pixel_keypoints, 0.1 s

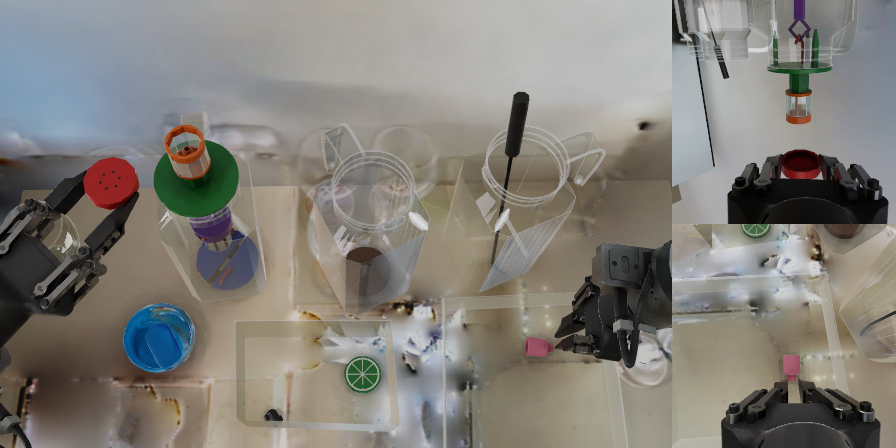R 263 136 941, -22 38 90, 8 -91 40, 14. L -192 -32 692, 67 -74 5, -72 -64 28, 43. Camera 962, 0 -40 -92

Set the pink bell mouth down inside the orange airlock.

R779629500725690501724654499 L182599500260418498297472503
